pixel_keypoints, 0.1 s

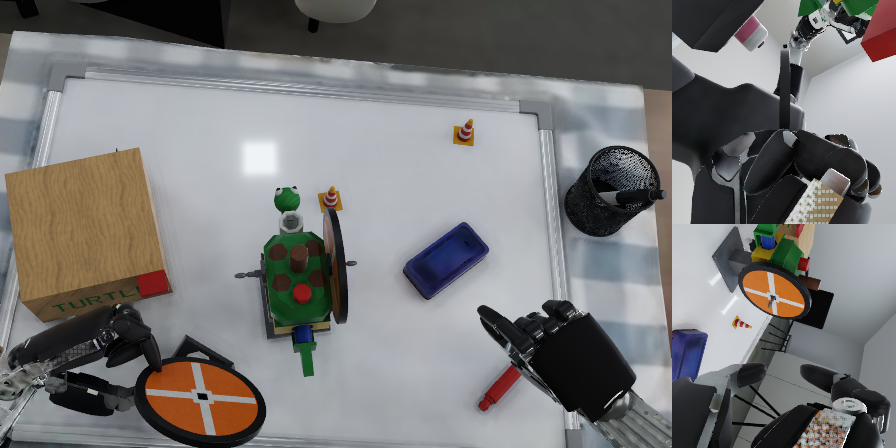R 147 90 737, -74 -51 43, -28 -35 -89, 27, tips 16 21 147, -1 70 141, -6 41 89, -15 37 86, -37 37 81. L -173 148 734, 88 41 -25, 32 -89 -33, 6, tips 38 31 132, 52 63 120, 45 47 85, 53 47 79, 68 35 63. Camera 881, 8 -39 -92

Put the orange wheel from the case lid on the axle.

R755747500650644503645626497i500500500 L242547476341646517331667515i500501500
